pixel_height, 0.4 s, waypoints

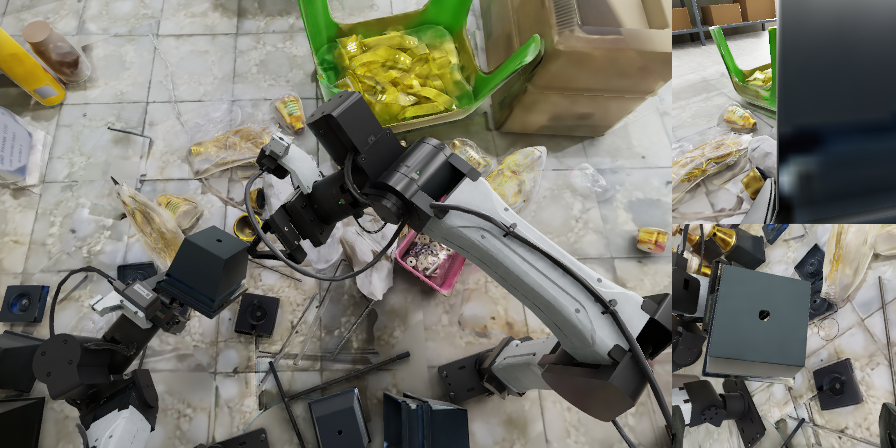R -85 483 139, -79 57 -22, 27 66 70, 95. L -229 564 106, 56 4 83, 82 6 -57, 6. Camera 765, 0 96 29, 100 0 0

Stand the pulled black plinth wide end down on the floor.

R255229281477509503501 L188266201500500500494
